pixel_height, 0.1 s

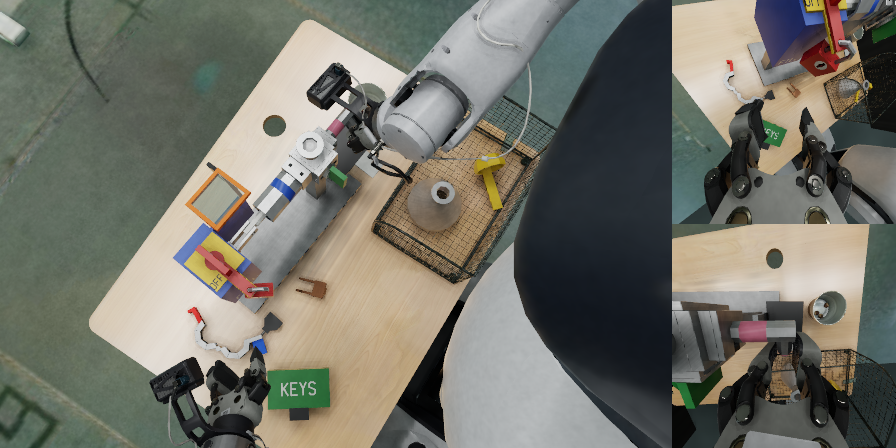R 35 904 351, -35 89 28, 63 1 77, 20. L -142 867 -40, -3 71 70, 80 -40 44, 46. Camera 1107, 0 98 20, 100 0 0

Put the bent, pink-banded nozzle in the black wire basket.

R358132208488499484480 L244364240500500500501
